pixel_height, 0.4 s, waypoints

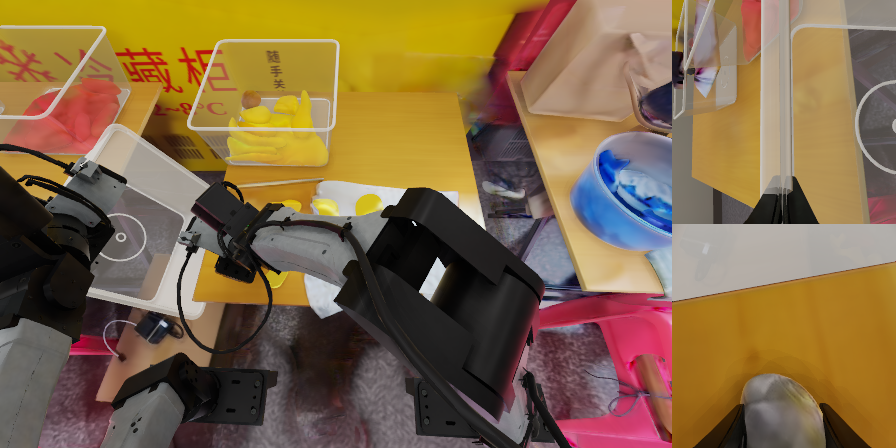R -218 531 187, -54 83 12, 22 0 98, 34. L -420 356 199, -66 45 60, 52 85 -7, 3. Camera 547, -2 90 44, 100 2 0

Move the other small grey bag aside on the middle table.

R240252047499502499488 L069215181502498496497
